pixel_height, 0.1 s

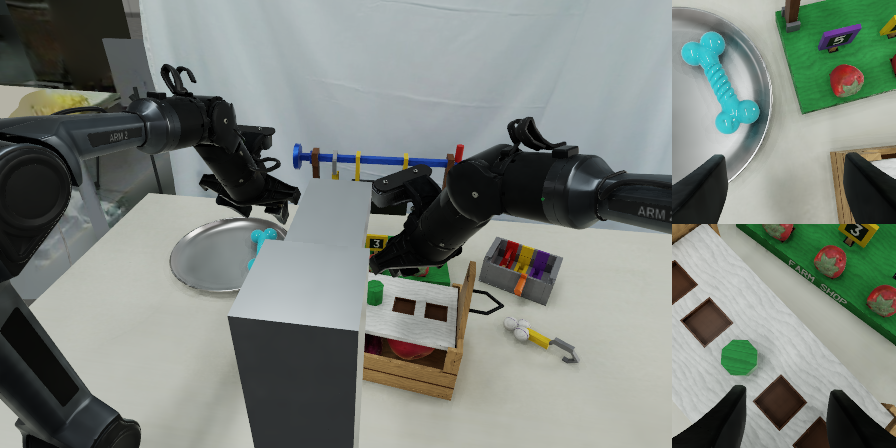R 102 373 460, -20 85 48, 88 -6 47, 41. L -119 373 591, 20 88 43, 94 -4 -35, 63. Camera 566, 0 56 83, 100 0 0

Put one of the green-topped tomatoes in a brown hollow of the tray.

R466241230510510498501 L304227145488522509499
